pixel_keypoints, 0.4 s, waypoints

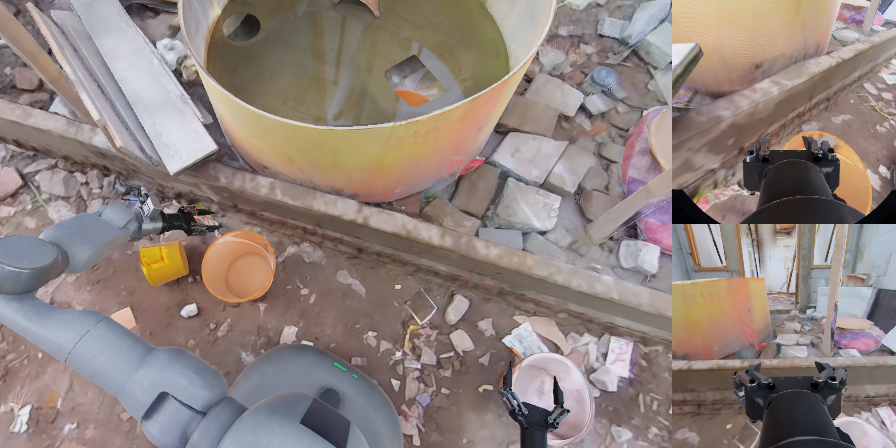R 443 330 832, 30 -75 59, 95 29 -11, 97. L -381 -12 1169, 61 -4 79, 56 74 -39, 57. Camera 1411, 0 -35 -94

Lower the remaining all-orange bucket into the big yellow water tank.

L340533590380539578370513581
